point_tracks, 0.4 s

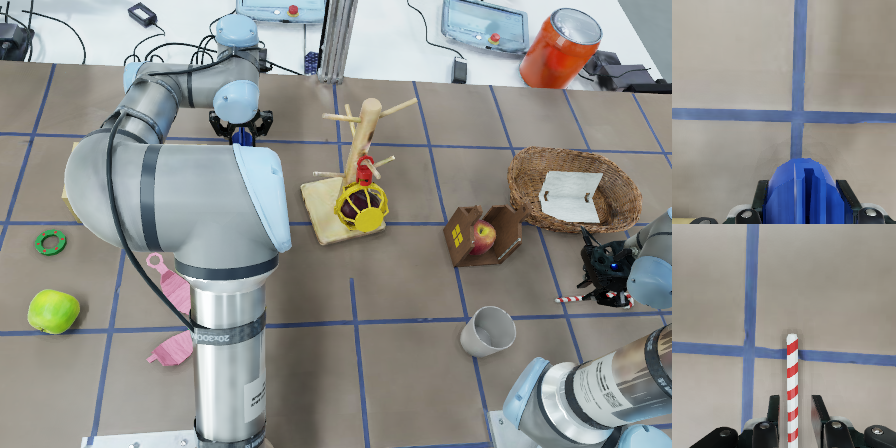R 554 148 1060, -14 50 86, -14 -87 48, 25. L -221 -194 1131, -14 50 85, 98 -4 18, 48. Camera 954, 14 -50 -86
0: (621.6, 268.1, 0.958)
1: (590.3, 300.5, 1.049)
2: (582.3, 281.5, 1.071)
10: (240.8, 105.6, 1.029)
11: (257.0, 141.8, 1.137)
12: (227.8, 142.1, 1.125)

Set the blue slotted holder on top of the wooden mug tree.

0: (621.7, 268.1, 0.958)
1: (590.4, 300.5, 1.049)
2: (582.3, 281.2, 1.071)
10: (240.2, 103.6, 1.024)
11: (247.9, 140.0, 1.129)
12: (236.1, 140.1, 1.124)
